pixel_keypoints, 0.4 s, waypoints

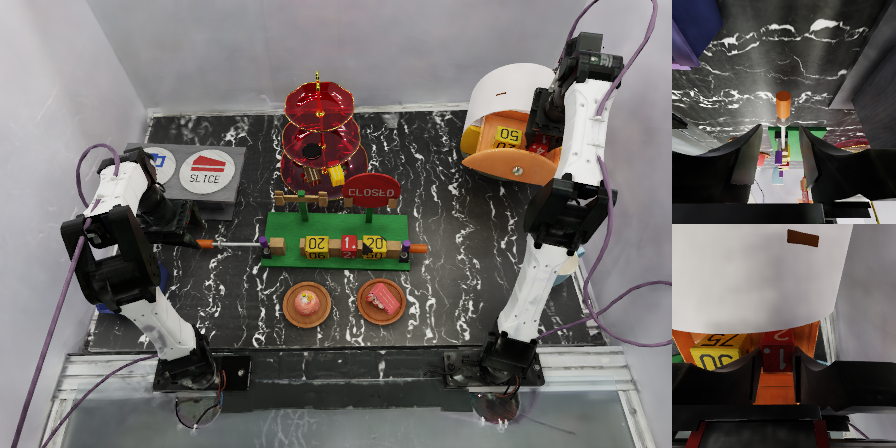R 446 -180 936, 14 16 98, 95 25 -18, 36. L -326 26 990, 13 51 85, 3 -86 52, 45. Camera 940, -2 -51 -86

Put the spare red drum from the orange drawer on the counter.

R743346376702367392724365399 L337474500363501498358533502
